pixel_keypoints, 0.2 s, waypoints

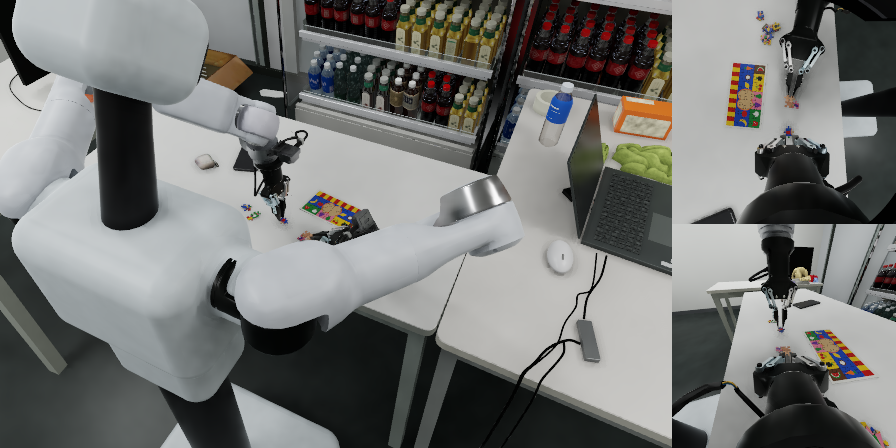R -59 34 1328, -65 -6 76, 66 -54 52, 10. L -148 -20 1355, 7 74 67, -48 61 -63, 14. Camera 978, 0 -70 -71

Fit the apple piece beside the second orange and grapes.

R508525500475523502481516498 L440439493445495498448485495
